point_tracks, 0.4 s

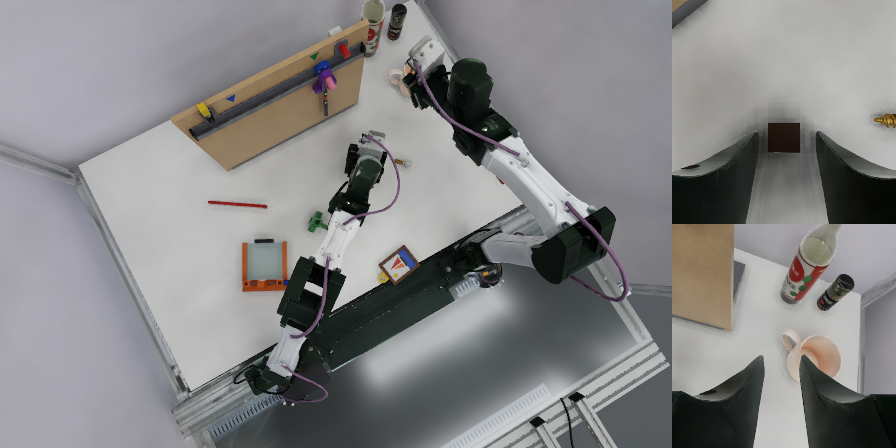R 168 -336 768, -52 -73 44, 74 -64 -20, 29. L 84 -188 967, 20 -77 60, 97 24 -2, 48. Camera 958, 1 -12 -99
0: (445.5, 106.2, 0.715)
1: (402.1, 83.3, 0.773)
2: (419.0, 67.5, 0.763)
10: (358.8, 187.7, 0.895)
11: (377.3, 160.6, 0.966)
12: (354.0, 155.0, 0.968)

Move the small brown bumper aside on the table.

10: (357.9, 187.1, 0.894)
11: (376.6, 159.9, 0.965)
12: (353.4, 154.4, 0.967)
